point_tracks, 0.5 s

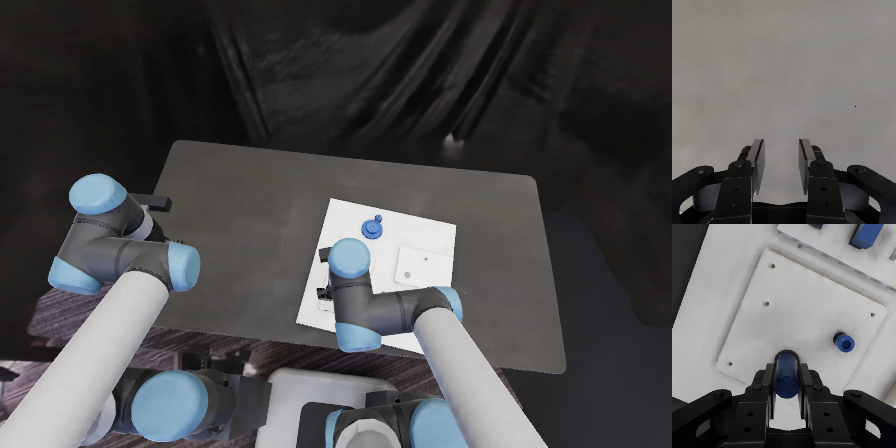R 16 183 900, -3 43 90, 98 -17 11, 15. L -410 76 859, -1 44 90, 100 9 -3, 25. Camera 951, 2 -44 -90
0: (344.9, 283.0, 0.791)
1: (335.7, 297.7, 0.898)
2: (349.1, 295.0, 0.902)
10: (142.9, 234.6, 0.751)
11: (175.6, 256.2, 0.858)
12: (157.3, 254.5, 0.859)

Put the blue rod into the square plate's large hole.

0: (344.8, 283.4, 0.795)
1: (338.5, 297.5, 0.902)
2: (346.3, 295.9, 0.904)
10: (142.9, 234.7, 0.751)
11: (175.7, 256.2, 0.858)
12: (157.4, 254.5, 0.859)
